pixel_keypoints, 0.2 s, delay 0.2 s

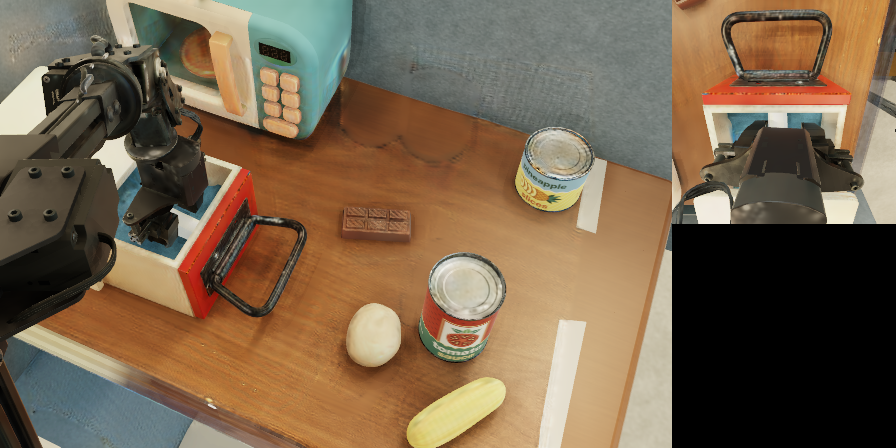R -139 -6 635, 1 58 82, -39 76 -53, 31. Camera 593, 0 -56 -83

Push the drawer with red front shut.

R364310405403428426371507421
